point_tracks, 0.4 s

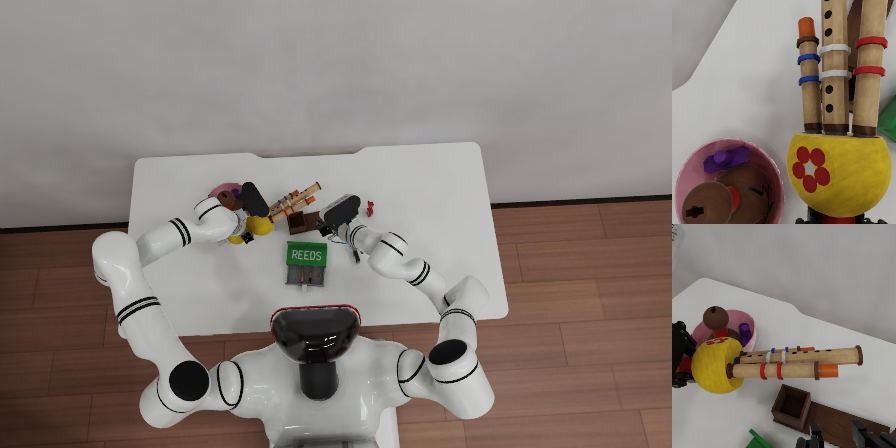R -30 -13 1156, -42 -22 88, 80 -55 25, 31. L -261 17 1208, -1 10 100, 53 85 -8, 30. Camera 1300, 0 -30 -95
0: (344.3, 229.1, 1.051)
1: (317.9, 224.4, 1.150)
2: (332.6, 214.4, 1.163)
10: (236.9, 226.0, 1.089)
11: (250.9, 237.1, 1.206)
12: (242.2, 222.6, 1.210)

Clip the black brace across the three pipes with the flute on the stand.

0: (352.6, 240.0, 1.083)
1: (331.3, 236.4, 1.191)
2: (346.9, 228.5, 1.202)
10: (244.9, 227.7, 1.100)
11: (253.5, 229.8, 1.220)
12: (250.4, 223.7, 1.219)
